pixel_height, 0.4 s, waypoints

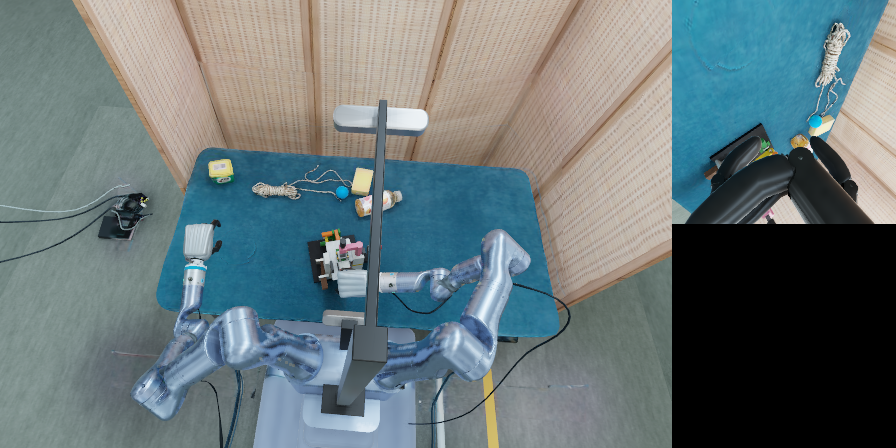R 62 1167 403, -1 100 1, -98 0 -17, 8, tips -27 101 103, -49 109 129, -53 87 95, -55 85 65, -70 83 53. L -346 1078 538, 51 70 50, -1 -57 82, 42, tips 23 96 121, 45 126 140, 38 76 82, 48 74 63, 62 70 51. Camera 1297, 2 88 47, 100 -2 0

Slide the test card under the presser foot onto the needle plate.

R349286130500500500492t500500500i500500500 L219234218500500500502t500501499i500499500l500500500
